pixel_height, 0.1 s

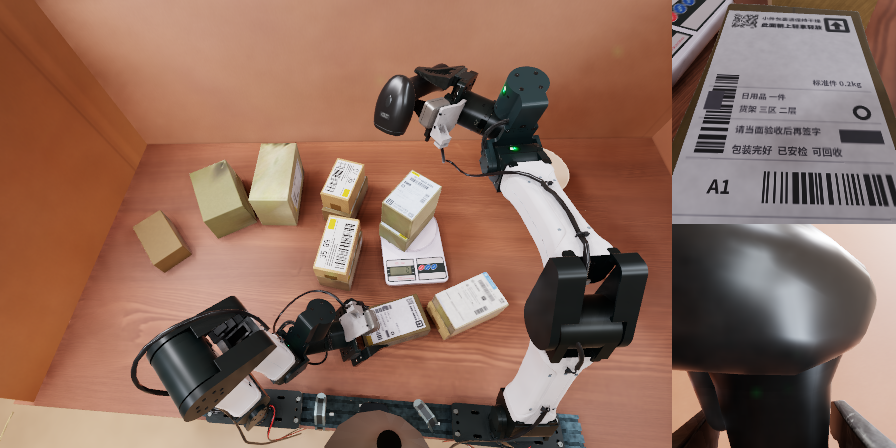R 108 429 529, -80 -7 60, 22 -96 18, 55. L 16 792 178, 84 49 24, 29 -3 -96, 82. Camera 822, -8 86 50, 100 9 0

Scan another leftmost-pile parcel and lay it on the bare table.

R417087393500500500461 L376328030500500500510
